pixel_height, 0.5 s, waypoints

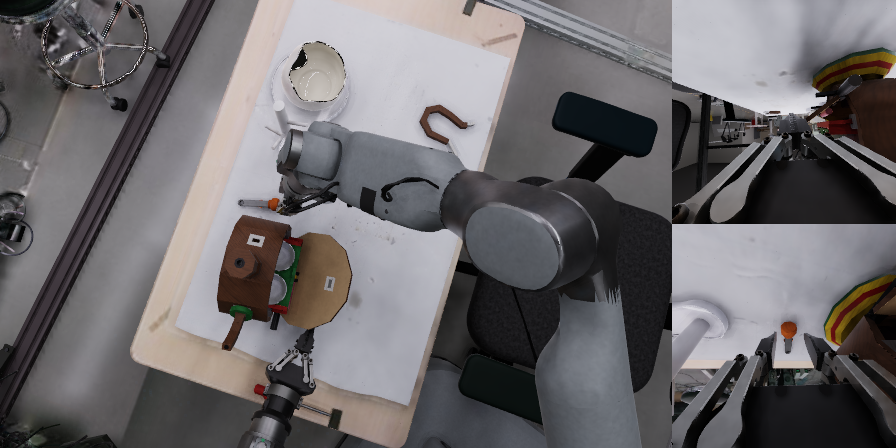R -107 989 182, -35 93 -7, -9 -11 -99, 41. L -40 945 -69, 34 47 81, -92 0 38, 0. Camera 1037, 1 99 13, 100 -1 0

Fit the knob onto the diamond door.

R280200049500500500501 L301326123501500500500
